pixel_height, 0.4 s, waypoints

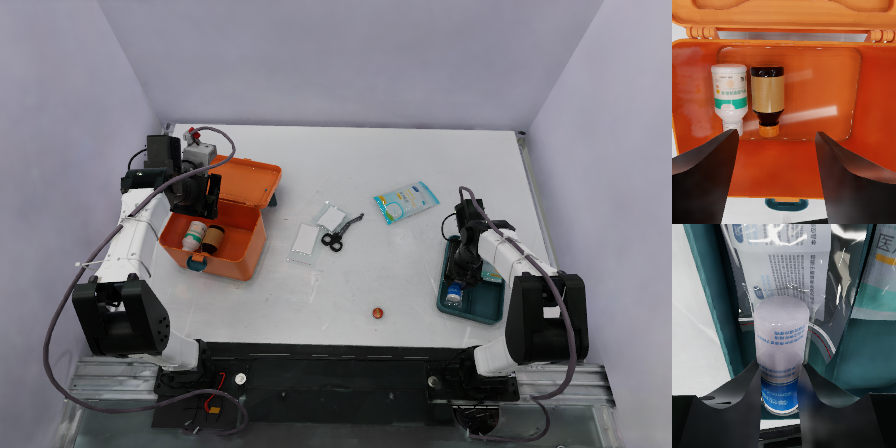R 301 945 392, 7 99 14, 96 -3 -29, 21. L -310 800 517, 11 85 52, 98 0 -21, 56. Camera 978, 0 86 51, 100 0 0

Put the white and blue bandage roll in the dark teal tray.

R454283028502498503489 L203209178500500500499
